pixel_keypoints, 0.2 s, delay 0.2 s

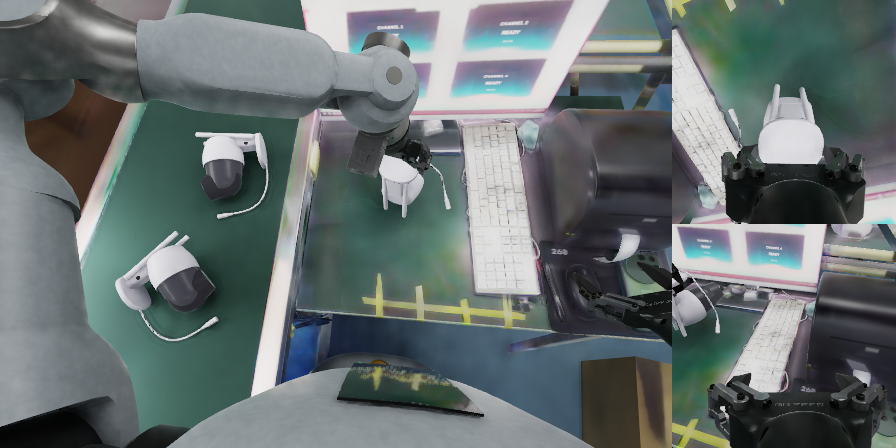R 441 71 571, -5 -48 88, 98 -18 -4, 102. L 128 -118 697, 29 16 94, -89 -31 32, 80. Camera 772, -10 -41 -91

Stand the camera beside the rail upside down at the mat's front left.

L593463471594460459618489473
